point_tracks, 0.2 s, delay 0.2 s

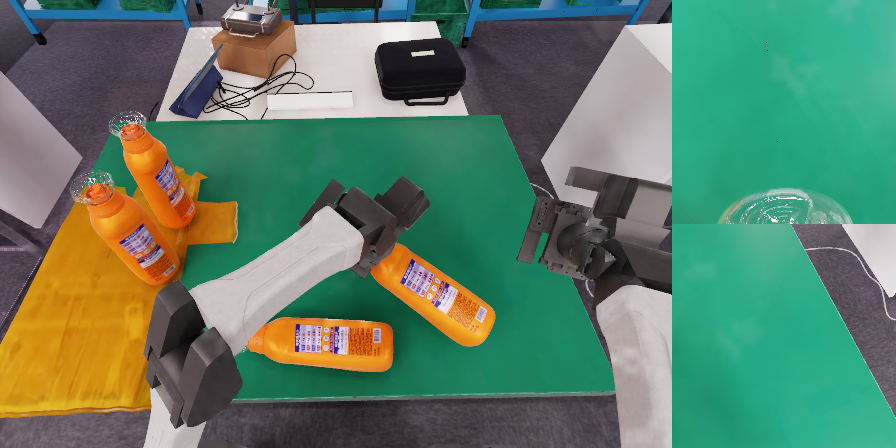R 350 54 599, 25 -16 96, 95 25 -20, 74. L 66 52 694, -12 2 99, 59 -80 9, 51. Camera 727, -1 -58 -81
0: (577.0, 279.1, 0.484)
1: (518.9, 249.4, 0.609)
2: (579.7, 264.8, 0.590)
10: (387.0, 255.5, 0.575)
11: (381.5, 236.3, 0.698)
12: (359.6, 266.3, 0.691)

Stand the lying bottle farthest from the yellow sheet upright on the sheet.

0: (577.0, 279.1, 0.484)
1: (518.9, 249.5, 0.609)
2: (579.6, 264.9, 0.590)
10: (358.7, 244.4, 0.555)
11: (346.4, 224.6, 0.671)
12: (336.3, 237.9, 0.671)
